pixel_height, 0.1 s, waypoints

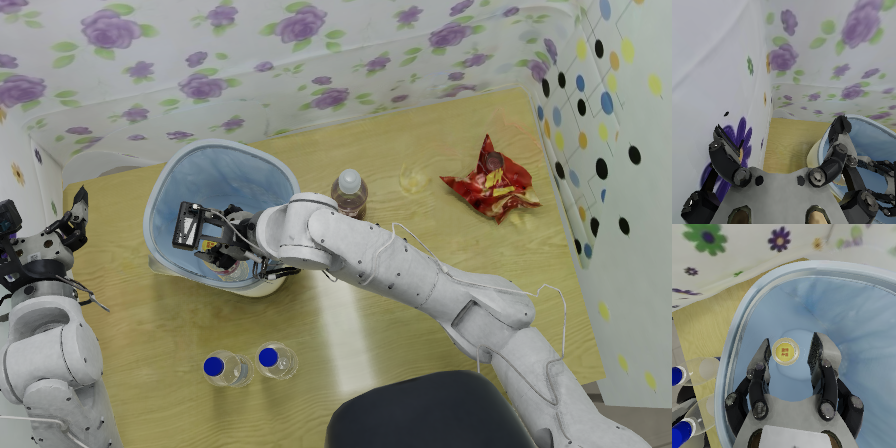R -225 1013 248, -78 62 11, 14 -1 99, 55. L -419 819 250, -32 28 90, 94 -1 34, 120. Camera 1279, 0 97 26, 100 0 0

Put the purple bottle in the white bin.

R228212337502509504506 L036204460500500500500
